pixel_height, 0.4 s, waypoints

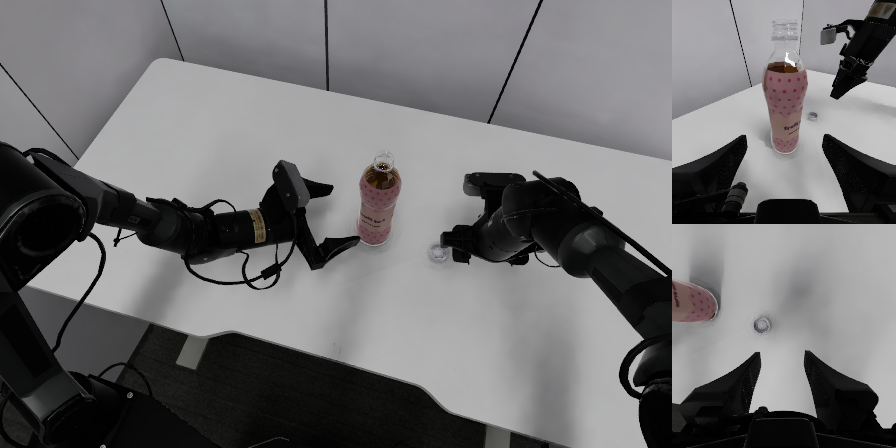R 223 602 298, 1 97 23, 100 0 -5, 55. L 3 589 359, 86 35 37, 39 1 -92, 97. Camera 696, 0 86 50, 100 0 0

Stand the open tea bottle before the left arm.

R478253093500500500501 L377207088501501498501
